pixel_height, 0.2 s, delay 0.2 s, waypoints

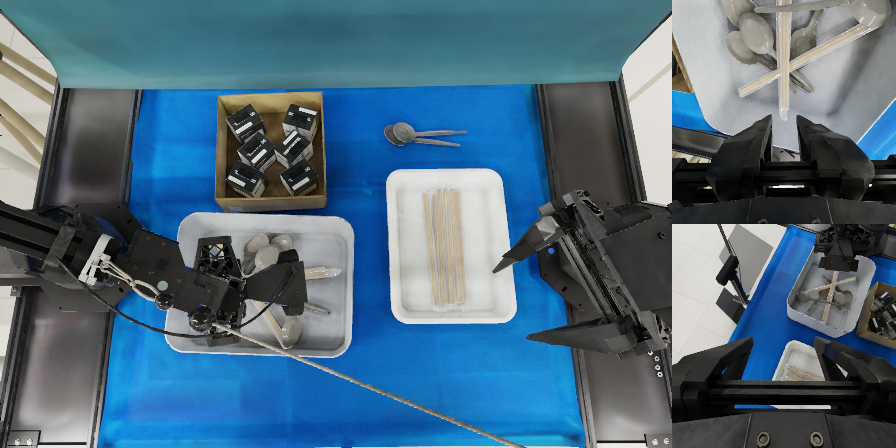R 192 459 44, -68 69 -27, -38 -1 93, 70. L -186 696 88, -18 97 18, 11 20 -97, 26. Camera 832, -1 96 26, 100 1 0

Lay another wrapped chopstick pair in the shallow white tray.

R523299373501500499500 L222287132500499502501
